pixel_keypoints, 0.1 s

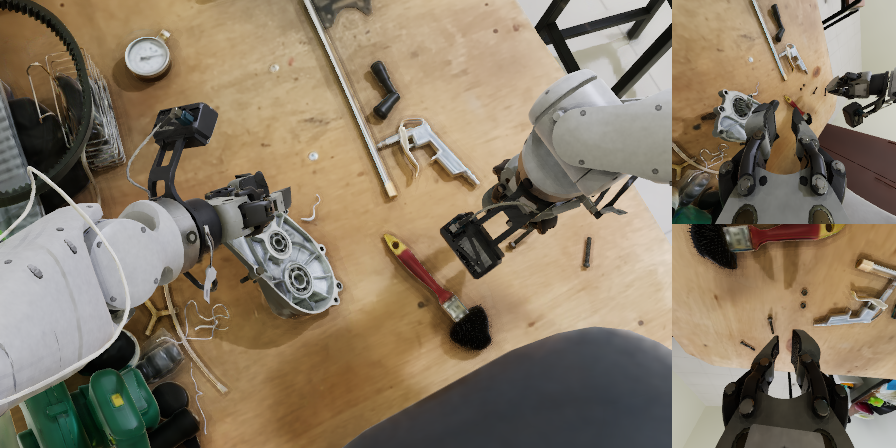R 210 -14 963, -10 30 95, -58 -80 19, 16. L -67 -28 874, 58 -26 77, 79 -6 -61, 16. Camera 1017, 0 -26 -97

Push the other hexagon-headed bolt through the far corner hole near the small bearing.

R725432509703494510686464509 L363505500450460502429464498
